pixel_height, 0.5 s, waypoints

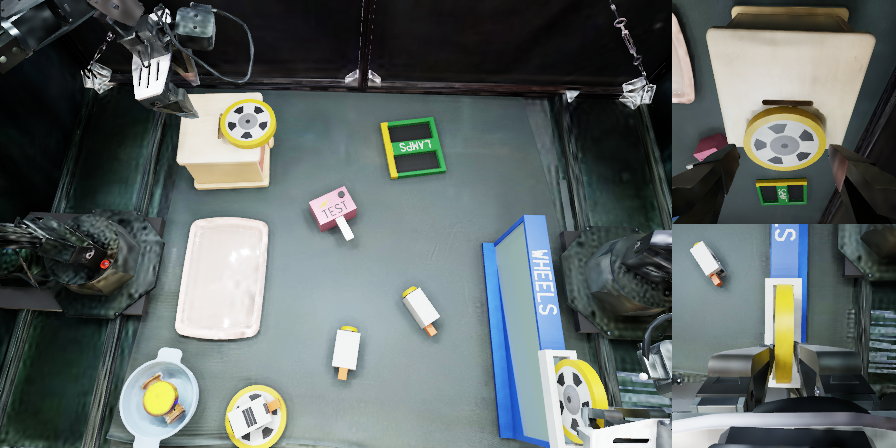R 308 560 -28, -5 93 36, 100 6 -2, 14. L -239 578 449, 33 94 2, -7 0 100, 61. Camera 784, -1 93 36, 100 1 0

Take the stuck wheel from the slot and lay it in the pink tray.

R602408284498500500486 L194097205501500500499
